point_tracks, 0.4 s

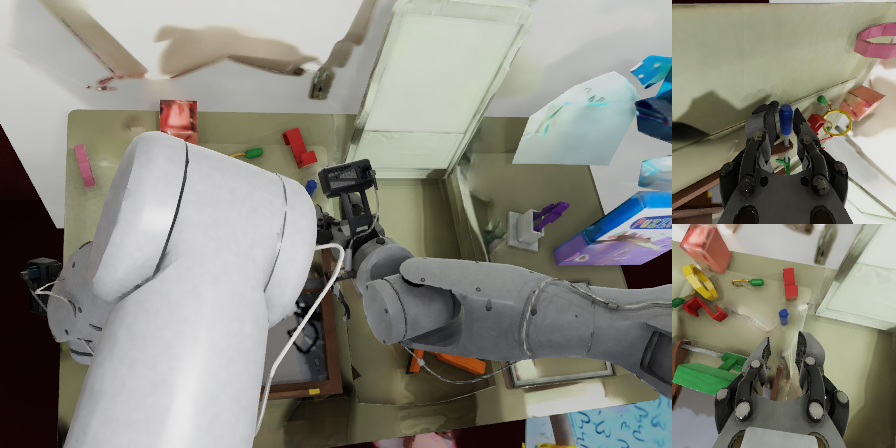R -10 -24 882, -42 -49 76, 91 -24 34, 35. L -292 48 840, -21 -16 96, 1 -99 -16, 18. Camera 866, 24 -36 -90
0: (365.6, 249.5, 0.790)
1: (312.9, 212.4, 0.872)
2: (346.1, 203.9, 0.891)
10: (123.7, 277.7, 0.725)
11: (134.8, 244.3, 0.837)
12: (135.9, 269.7, 0.843)

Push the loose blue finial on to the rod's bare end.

0: (361.3, 244.7, 0.799)
1: (310.0, 208.4, 0.882)
2: (342.2, 200.2, 0.900)
10: (123.8, 277.8, 0.725)
11: (135.1, 250.3, 0.839)
12: (135.6, 263.7, 0.842)
